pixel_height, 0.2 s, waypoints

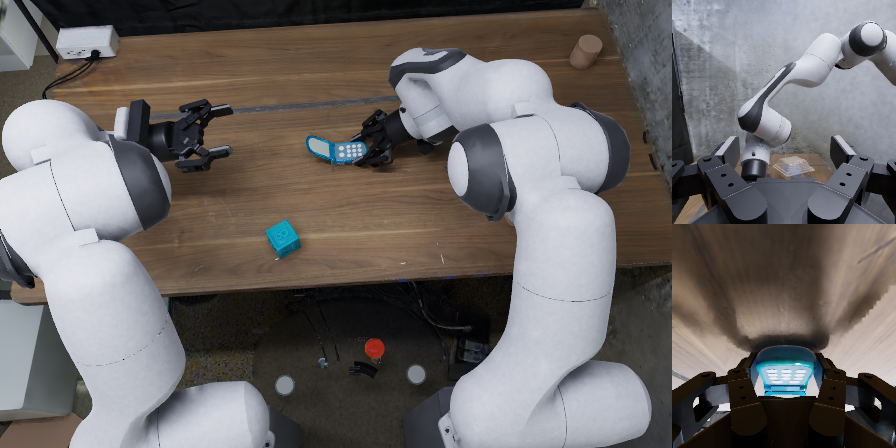R 31 1065 659, -74 67 -6, 8 0 -100, 49. L -217 815 553, 98 -21 7, 7 -1 -100, 82. Camera 1085, -2 91 40, 100 2 0

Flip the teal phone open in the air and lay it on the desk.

R358151020500500500460 L228130271500500500499
